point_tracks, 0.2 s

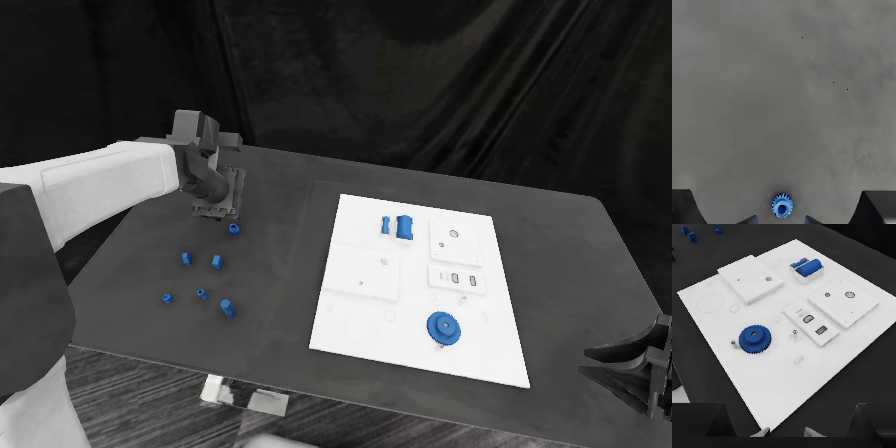R 367 202 414, -58 -12 80, 74 -50 46, 30. L -232 -11 618, -2 12 99, 100 8 1, 40. Camera 548, 5 -61 -79
0: (732.0, 419.4, 0.318)
1: (585.3, 376.9, 0.403)
2: (596.7, 352.0, 0.426)
10: (203.4, 209.3, 0.499)
11: (242.0, 219.8, 0.618)
12: (214.1, 217.7, 0.618)

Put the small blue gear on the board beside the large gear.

0: (732.3, 419.4, 0.317)
1: (585.5, 376.9, 0.403)
2: (596.9, 352.0, 0.426)
10: (210.4, 215.8, 0.526)
11: (246.1, 226.0, 0.645)
12: (219.0, 224.0, 0.645)
